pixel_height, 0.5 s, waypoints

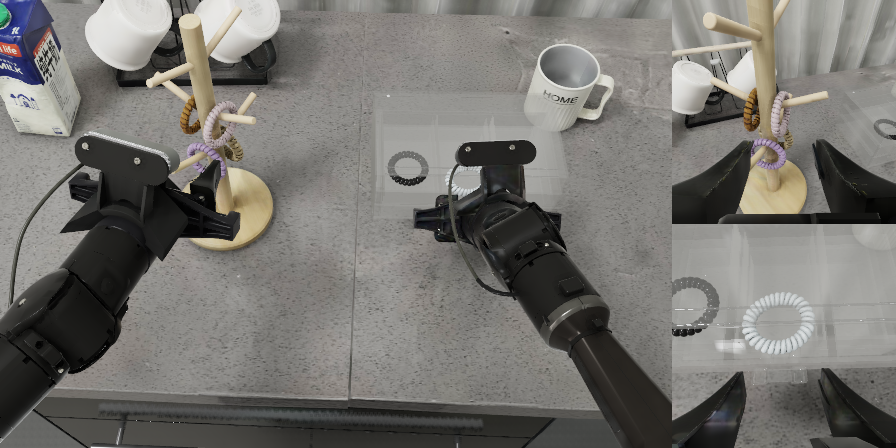R 167 706 427, 2 77 64, 100 0 -3, 55. L -146 565 391, 25 36 90, 96 1 -27, 41. Camera 793, 0 87 50, 100 0 0

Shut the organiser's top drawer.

R478197081497499495501 L184166231502499503501
